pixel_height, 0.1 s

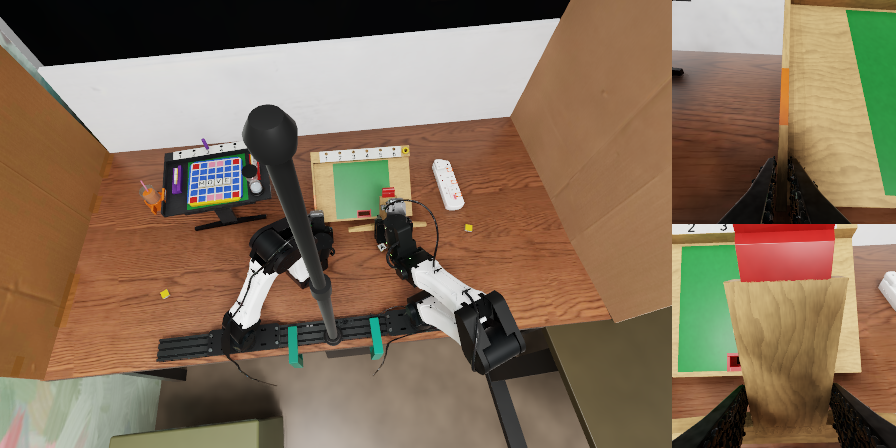R 138 889 506, -6 47 88, 100 -1 7, 50. L -88 970 552, -8 19 98, 100 0 8, 6. Camera 1011, -2 88 48, 100 2 0

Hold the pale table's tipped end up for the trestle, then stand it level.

R388217122500500500488 L315213064495500497494
